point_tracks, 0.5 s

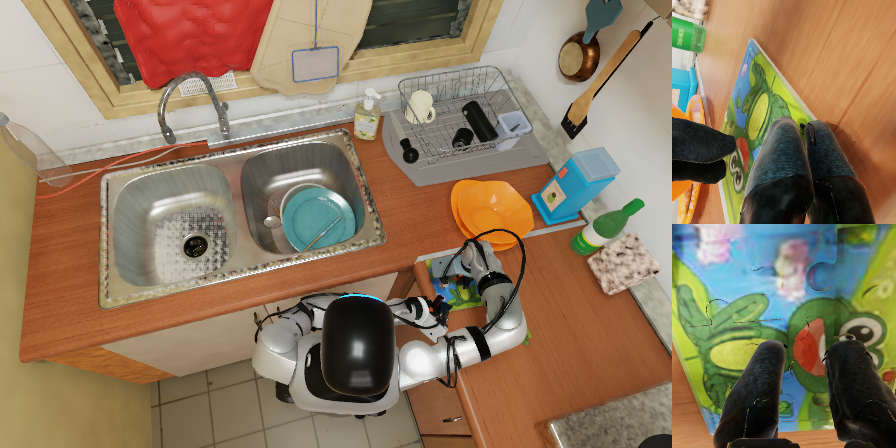R 325 146 1045, -2 48 88, -8 -88 47, 22. L 289 218 1019, 88 6 47, -33 78 52, 0. Camera 1010, 2 -47 -88
0: (473.3, 261.2, 0.939)
1: (460.4, 286.6, 1.035)
2: (456.9, 271.5, 1.055)
10: (411.0, 310.0, 0.963)
11: (446.0, 310.8, 1.024)
12: (449.7, 305.6, 1.014)

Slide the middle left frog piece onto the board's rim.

0: (465.6, 254.6, 0.949)
1: (456.0, 284.8, 1.036)
2: (450.3, 268.5, 1.063)
10: (406.2, 309.9, 0.978)
11: (437.4, 311.5, 1.048)
12: (441.4, 306.3, 1.039)
